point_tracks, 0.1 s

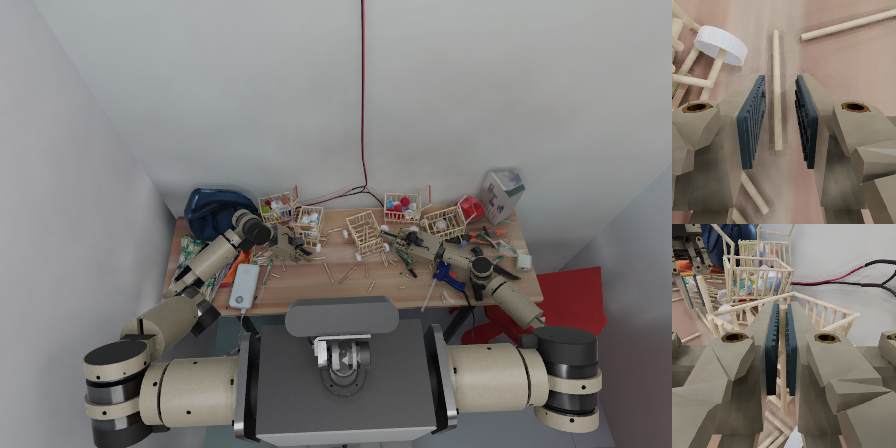R 156 33 1307, -83 -28 47, 48 -78 39, 4. L -95 108 1380, 54 39 75, 11 85 -52, 17. Camera 1267, -2 -52 -85
0: (419.4, 245.9, 1.250)
1: (383.0, 237.3, 1.303)
2: (386.2, 231.5, 1.312)
10: (285.6, 243.5, 1.290)
11: (308.3, 260.8, 1.370)
12: (307.5, 251.2, 1.389)

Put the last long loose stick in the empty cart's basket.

0: (419.4, 245.8, 1.250)
1: (383.1, 237.1, 1.303)
2: (386.1, 231.7, 1.311)
10: (287.8, 244.3, 1.294)
11: (310.0, 261.8, 1.375)
12: (308.9, 251.9, 1.395)
